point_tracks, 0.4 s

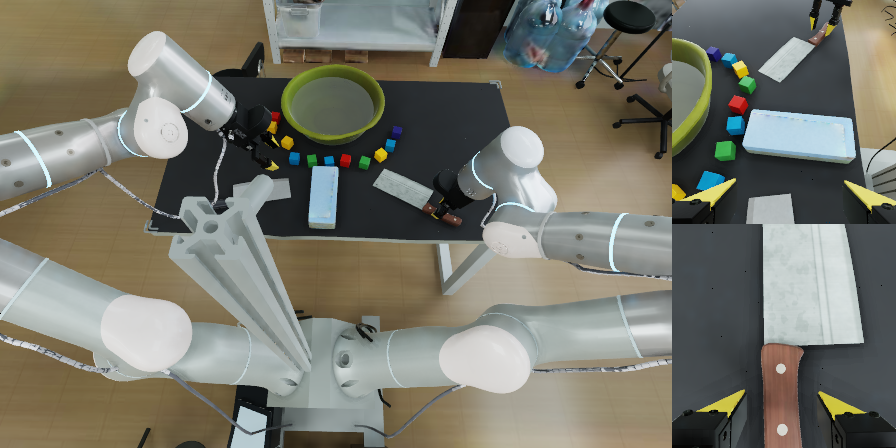R 316 -44 1066, -26 30 92, 55 -74 40, 43. L -167 -181 929, 54 35 77, 7 88 -46, 69. Camera 959, 1 -46 -89
0: (462.7, 194.8, 0.956)
1: (434.9, 217.2, 1.054)
2: (443.8, 202.3, 1.079)
10: (239.4, 130.6, 0.837)
11: (272.9, 169.5, 0.908)
12: (273.3, 142.8, 0.949)

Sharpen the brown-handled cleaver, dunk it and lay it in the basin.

0: (460.9, 196.4, 0.967)
1: (433.8, 218.4, 1.065)
2: (442.5, 203.9, 1.090)
10: (239.2, 130.6, 0.837)
11: (272.9, 169.4, 0.908)
12: (273.2, 142.7, 0.949)
